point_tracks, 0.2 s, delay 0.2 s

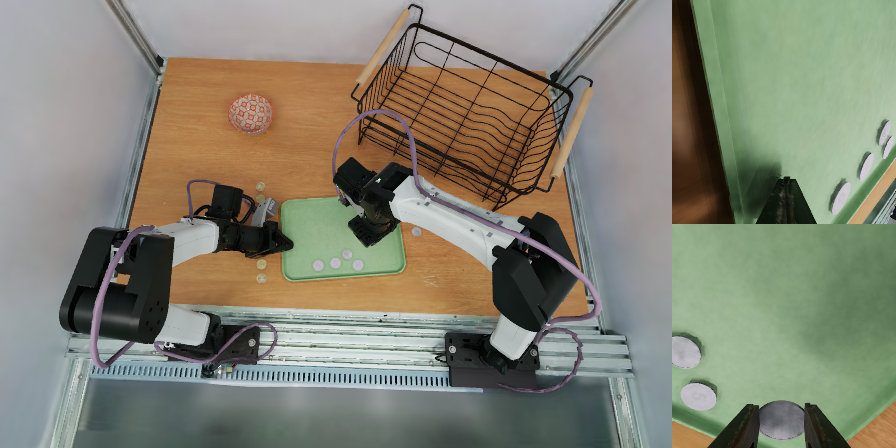R 82 21 795, -1 32 95, 79 -58 20, 23. L -113 49 833, 73 16 67, 69 -26 -68, 0. Camera 823, 1 -31 -95
0: (378.1, 215.0, 0.681)
1: (364.5, 238.7, 0.790)
2: (378.9, 227.8, 0.799)
10: (243.6, 237.5, 0.753)
11: (291.3, 243.5, 0.827)
12: (286.4, 245.3, 0.840)

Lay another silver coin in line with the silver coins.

0: (377.3, 215.2, 0.685)
1: (366.1, 237.7, 0.795)
2: (376.8, 229.6, 0.801)
10: (243.5, 239.2, 0.757)
11: (289.8, 245.9, 0.834)
12: (284.6, 247.8, 0.847)
